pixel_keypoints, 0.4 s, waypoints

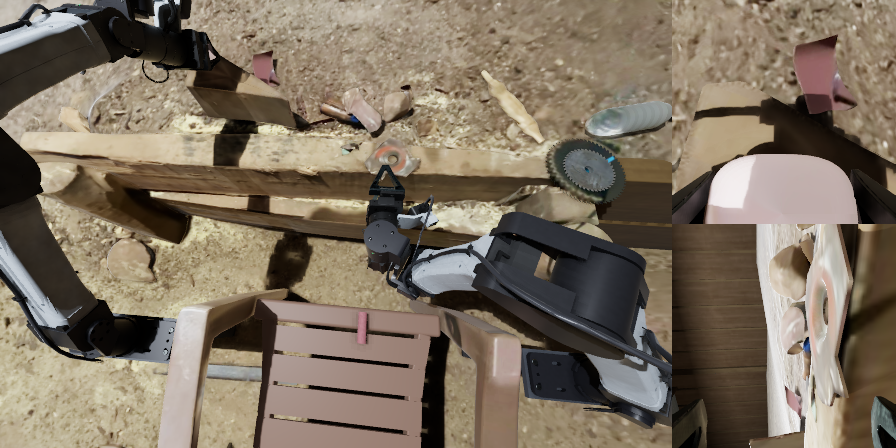R 105 -92 588, 9 -91 41, 5 41 91, 81. L -305 -381 607, 17 -41 90, 98 9 -15, 65. Camera 564, -4 -35 -94

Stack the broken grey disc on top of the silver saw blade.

R547512499550415495545456505 L328241531377250528348248515
